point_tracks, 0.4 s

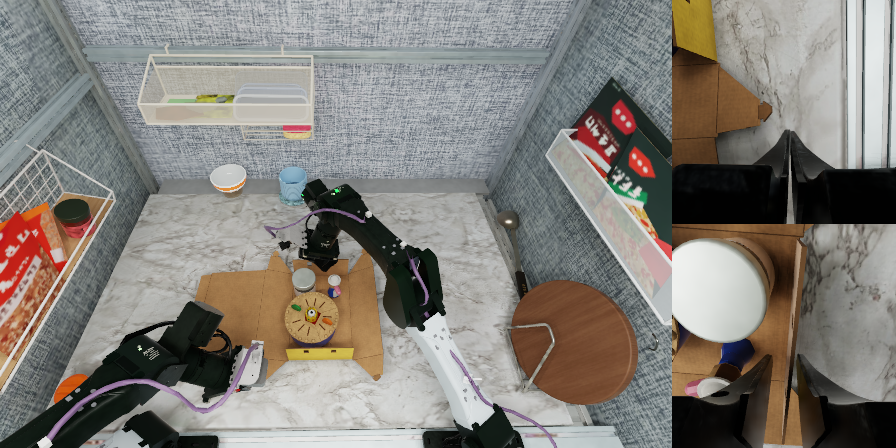R -36 109 885, -37 65 67, -10 -74 67, 20. L -182 333 670, 66 50 56, -3 76 -65, 0. Camera 806, 1 -65 -76
0: (339.1, 236.6, 0.805)
1: (323.1, 270.6, 0.872)
2: (322.0, 258.3, 0.899)
10: (194.2, 372.2, 0.603)
11: (246.1, 392.4, 0.663)
12: (248.1, 381.8, 0.676)

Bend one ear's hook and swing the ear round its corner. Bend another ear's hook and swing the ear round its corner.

0: (349.8, 230.5, 0.784)
1: (327.5, 263.0, 0.851)
2: (327.0, 250.5, 0.876)
10: (196.8, 375.1, 0.616)
11: (248.7, 392.8, 0.677)
12: (250.6, 382.3, 0.689)
